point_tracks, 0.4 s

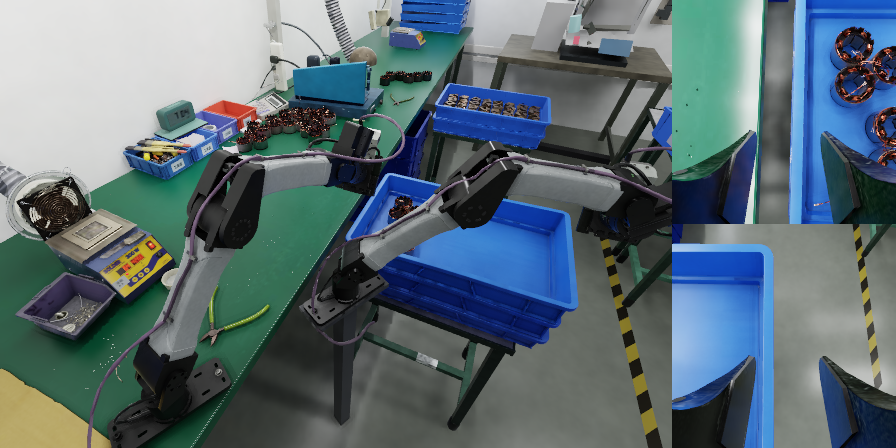R 591 3 764, 41 -16 90, 90 23 -37, 52. L 69 -103 914, 32 -11 94, 92 28 -28, 52. Camera 815, 0 -76 -65
0: (616.1, 235.3, 0.656)
1: (579.9, 221.8, 0.777)
2: (617.6, 229.1, 0.751)
10: (348.9, 186.1, 0.801)
11: (374.2, 189.1, 0.904)
12: (349.1, 182.5, 0.924)

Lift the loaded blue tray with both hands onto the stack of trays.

0: (607.1, 237.9, 0.665)
1: (569.3, 226.3, 0.788)
2: (605.6, 235.4, 0.764)
10: (350.1, 189.3, 0.800)
11: (376.2, 194.2, 0.901)
12: (351.0, 187.5, 0.924)
